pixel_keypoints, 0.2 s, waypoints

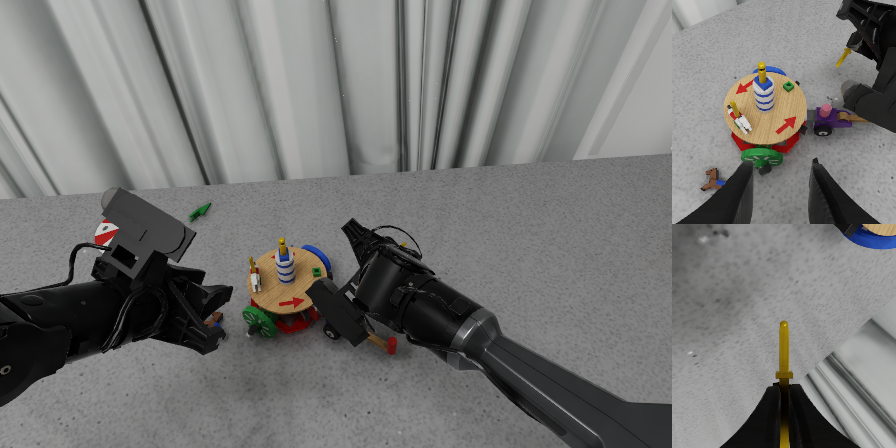R 71 50 670, 13 -4 99, -67 -74 6, 4. L -135 66 497, 41 -4 91, 83 43 -35, 27. Camera 654, 0 -66 -75

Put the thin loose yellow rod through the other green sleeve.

R531594485540553485528544483 L281623509392602506362574504
